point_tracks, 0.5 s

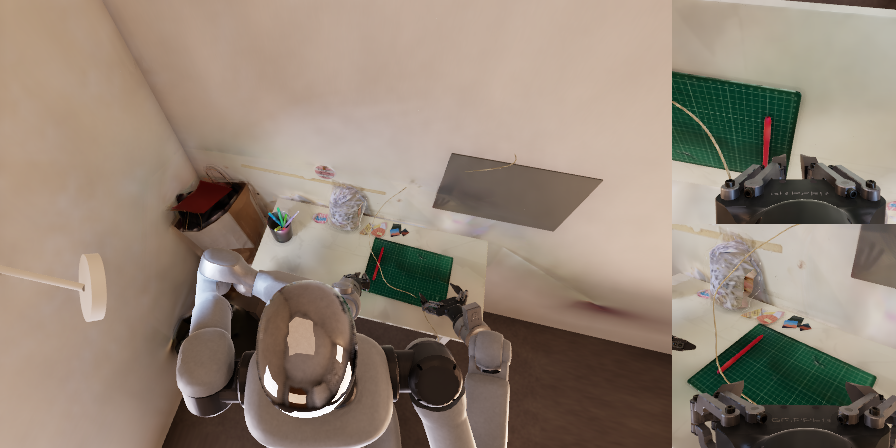R 310 201 1222, -23 -39 89, 96 -26 13, 102. L 91 175 1347, 26 -15 95, -96 -10 25, 15. Camera 1330, -2 -49 -87
0: (453.5, 310.2, 1.115)
1: (416.5, 293.3, 1.214)
2: (452.2, 282.4, 1.230)
10: (354.6, 284.8, 1.232)
11: (357.2, 273.8, 1.351)
12: (367.2, 275.2, 1.342)

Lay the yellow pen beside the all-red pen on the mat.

10: (320.4, 254.8, 1.184)
11: (322.8, 251.7, 1.306)
12: (333.4, 251.1, 1.299)
